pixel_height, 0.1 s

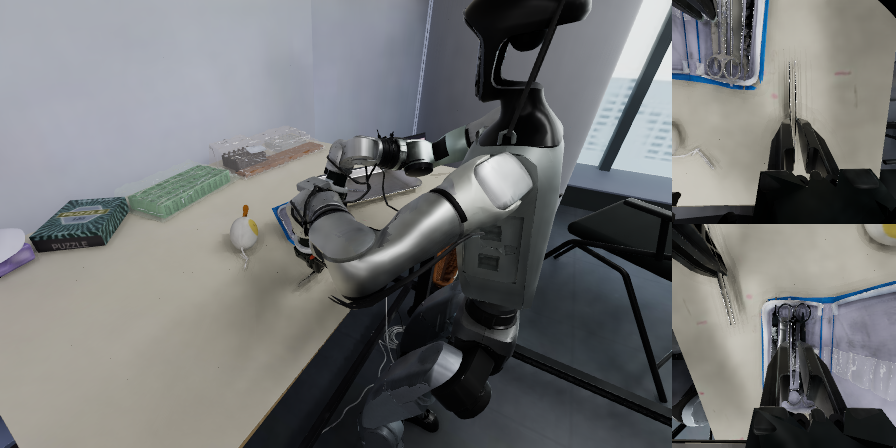R -31 403 634, -29 91 -30, -67 3 75, 10. L -37 421 508, 7 95 29, 78 13 -61, 7. Camera 442, 0 53 85, 100 0 0

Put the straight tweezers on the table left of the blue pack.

R321227041502499501499 L317271017499500501493
